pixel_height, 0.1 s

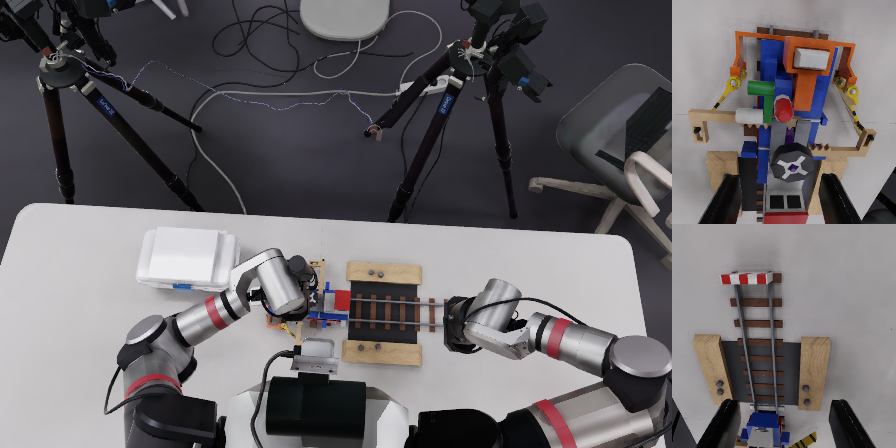R 254 1163 204, -11 99 8, -8 7 -99, 61. L -94 1201 276, 12 99 6, -1 -6 100, 53. Camera 1358, -1 93 37, 100 1 0

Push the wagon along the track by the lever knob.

R450327195500500500501 L291309159519539483490
